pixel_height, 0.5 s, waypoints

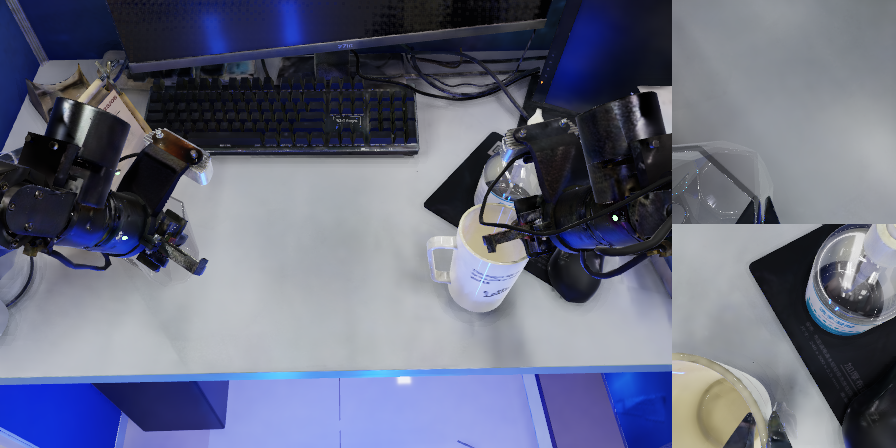R 210 492 347, -20 84 51, 95 4 30, 8. L -179 503 340, 27 86 44, 82 3 -57, 4. Camera 627, 0 81 58, 100 0 0

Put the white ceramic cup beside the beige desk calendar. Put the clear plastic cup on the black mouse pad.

R522220143503500502492 L178236127501500500496
